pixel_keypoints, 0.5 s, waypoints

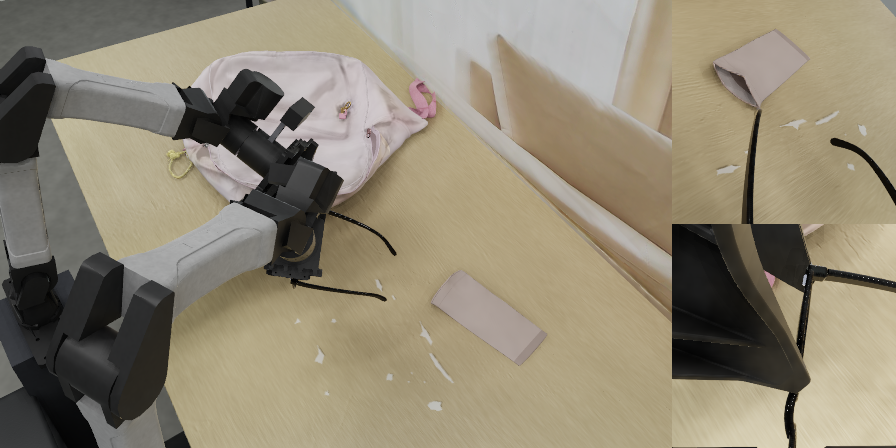R -63 75 1058, -1 10 100, 99 14 -1, 2. L -49 -5 1116, 78 62 8, -16 33 -93, 74. Camera 940, -1 -69 -73

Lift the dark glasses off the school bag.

R455574499456578499467580499 L405407493459492491473461491
